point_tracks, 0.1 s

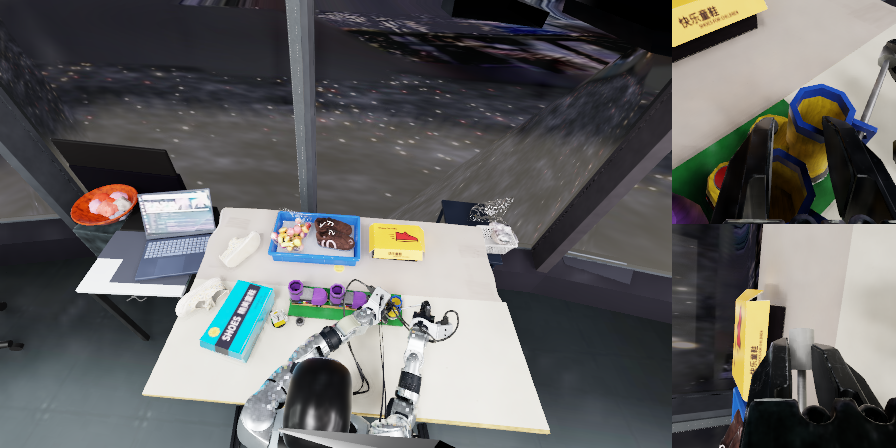R 310 280 1014, 41 -40 82, 5 91 42, 14. L 180 261 1005, 65 -19 73, 70 53 -49, 27. Camera 1019, 3 -67 -74
0: (419.9, 329.7, 0.916)
1: (426.5, 301.4, 1.007)
2: (425.7, 309.3, 1.022)
10: (368.7, 315.4, 0.917)
11: (394.4, 305.3, 0.993)
12: (383.5, 296.2, 1.016)

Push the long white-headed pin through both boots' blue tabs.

0: (416.0, 330.7, 0.912)
1: (423.5, 304.1, 1.005)
2: (423.0, 308.7, 1.013)
10: (366.5, 316.3, 0.925)
11: (390.9, 307.3, 1.006)
12: (380.0, 298.1, 1.028)
